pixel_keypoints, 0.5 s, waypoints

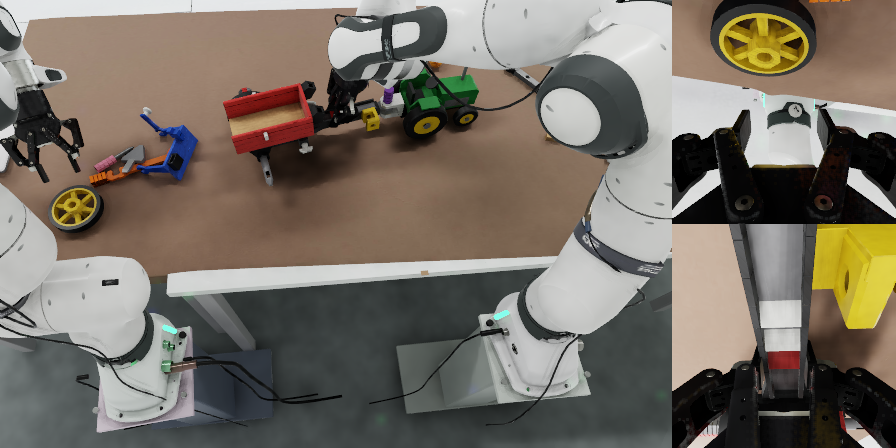R -9 -248 1065, -33 50 80, 25 87 -43, 34. L -563 -103 937, 29 91 31, 92 -35 18, 59. Camera 914, 0 -44 -90

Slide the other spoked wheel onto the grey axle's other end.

R515284501494335494497346507 L198352518245426513203446513
